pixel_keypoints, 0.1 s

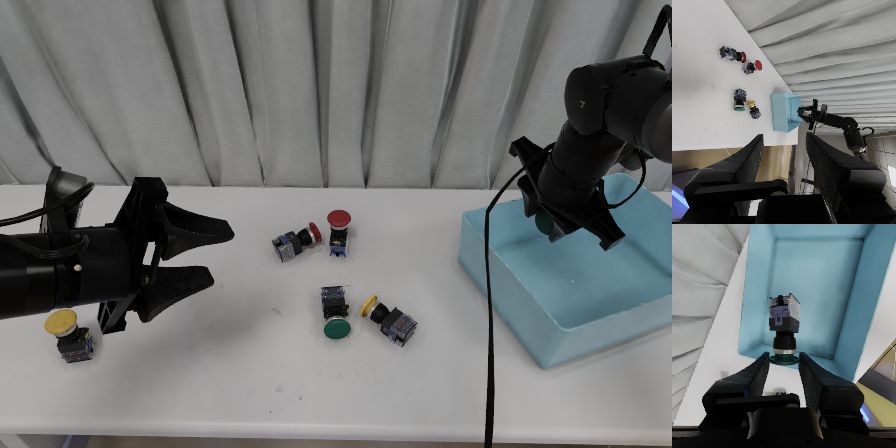R 268 -5 606, 11 49 86, 47 74 -48, 37. L -117 27 435, 73 -5 68, 43 -74 -52, 52. Camera 569, 0 -75 -67

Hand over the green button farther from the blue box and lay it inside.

R752402568736479533745495560 L227567504386499502362587507
